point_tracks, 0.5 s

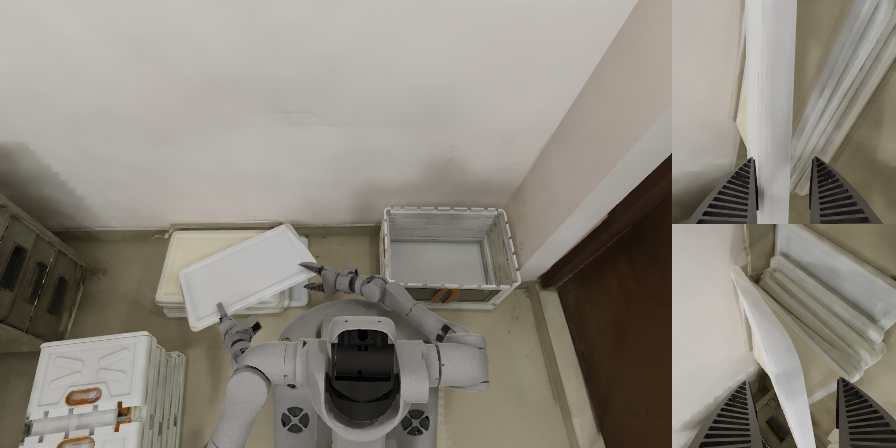R -124 204 1570, -79 -5 61, 17 94 31, 88. L -431 336 1512, -46 -29 84, 30 84 45, 57. Camera 1725, -2 -51 -86
0: (328.4, 279.5, 1.497)
1: (302.1, 263.1, 1.554)
2: (307.4, 287.3, 1.587)
10: (230.8, 327.7, 1.412)
11: (227.6, 319.1, 1.530)
12: (219.0, 304.3, 1.495)

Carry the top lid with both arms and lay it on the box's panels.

0: (327.7, 277.9, 1.505)
1: (301.6, 261.5, 1.561)
2: (306.9, 285.5, 1.595)
10: (231.4, 330.1, 1.414)
11: (226.6, 318.9, 1.525)
12: (221.7, 310.6, 1.507)
